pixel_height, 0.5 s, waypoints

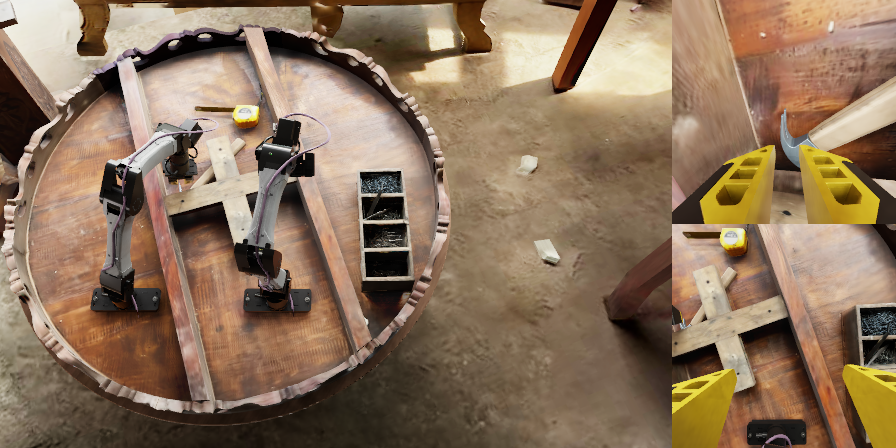R -131 1356 860, -2 88 47, 100 1 1, 94. L -494 1609 964, -19 98 -1, 96 19 21, 21. Camera 1670, 0 89 45, 100 0 0

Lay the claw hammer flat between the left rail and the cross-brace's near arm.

L179185037498506498493
